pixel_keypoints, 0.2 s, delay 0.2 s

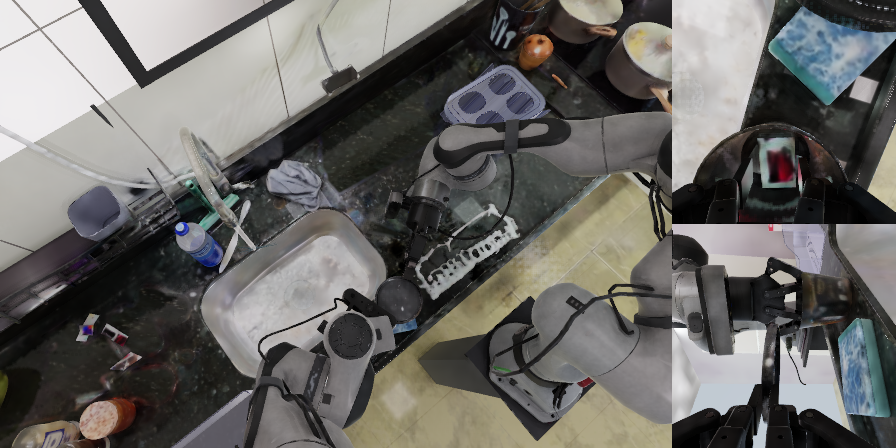R 163 115 913, -31 91 -27, 1 29 96, 10. L 23 282 942, 1 32 95, 82 54 -19, 42. Camera 1027, 0 -32 -95

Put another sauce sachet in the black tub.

R585504500572575505570577495 L510675423519689434499667433
